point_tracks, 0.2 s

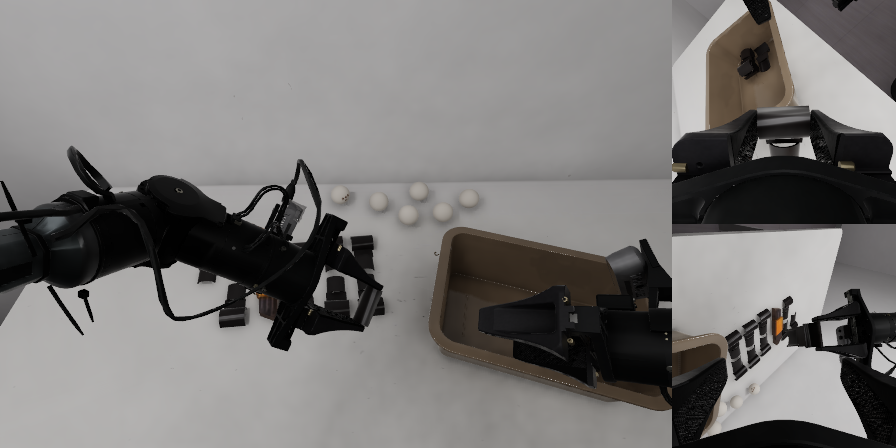R 173 109 371, -77 10 63, -60 -46 -66, 99. L 27 87 422, 81 41 42, -42 90 -7, 42. Camera 586, -2 -66 -75
0: (675.3, 348.1, 0.296)
1: (528.2, 350.0, 0.410)
2: (492.2, 317.5, 0.332)
10: (264.5, 262.5, 0.372)
11: (348.3, 327.9, 0.420)
12: (371.5, 277.0, 0.425)

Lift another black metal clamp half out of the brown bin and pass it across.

0: (665.4, 346.5, 0.320)
1: (556.0, 375.0, 0.432)
2: (494.8, 336.5, 0.382)
10: (239.8, 270.8, 0.410)
11: (299.5, 328.4, 0.482)
12: (325.9, 293.8, 0.483)
